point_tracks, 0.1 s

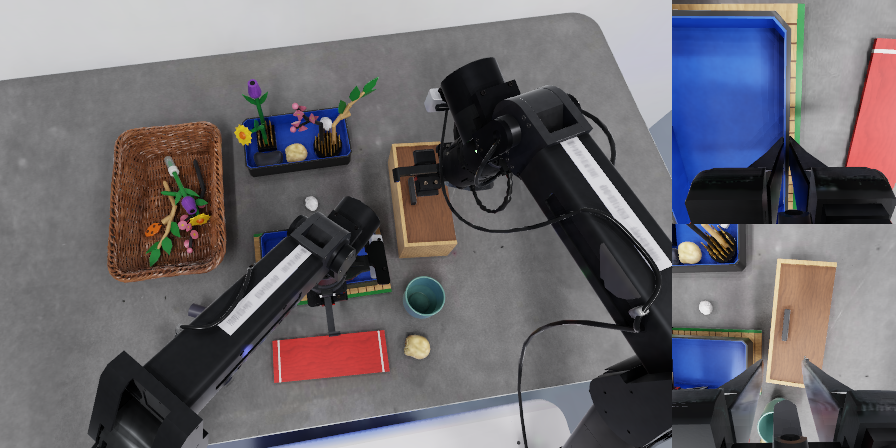R 145 -62 632, -16 12 98, 98 -11 17, 34. L -18 108 719, 0 35 94, 13 93 -35, 4. Camera 743, 0 -36 -93
0: (473.5, 159.7, 0.515)
1: (417.4, 183.4, 0.628)
2: (452.1, 180.1, 0.637)
10: (323.0, 270.3, 0.607)
11: (325.8, 295.6, 0.715)
12: (324.0, 281.5, 0.723)

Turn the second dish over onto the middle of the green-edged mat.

0: (463.0, 156.6, 0.528)
1: (414.0, 181.3, 0.643)
2: (448.6, 178.8, 0.649)
10: (322.8, 270.4, 0.607)
11: (325.4, 294.5, 0.716)
12: (323.9, 282.8, 0.723)
